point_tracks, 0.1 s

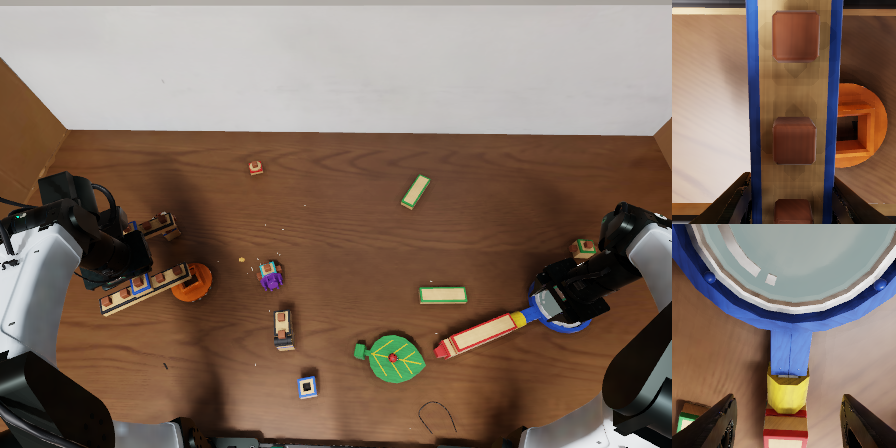R 393 154 689, -20 54 82, 36 82 -45, 48. L -365 84 672, -7 32 95, 89 -40 20, 32. Camera 754, -2 -49 -87
0: (593.1, 279.3, 0.591)
1: (532.9, 289.4, 0.704)
2: (555.1, 322.3, 0.674)
10: (102.8, 254.2, 0.558)
11: (151.8, 263.8, 0.677)
12: (123.8, 275.8, 0.667)

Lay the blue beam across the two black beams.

0: (593.1, 279.3, 0.591)
1: (532.6, 289.2, 0.705)
2: (555.1, 322.5, 0.674)
10: (134.5, 240.7, 0.541)
11: (170.5, 254.4, 0.658)
12: (159.4, 258.6, 0.654)
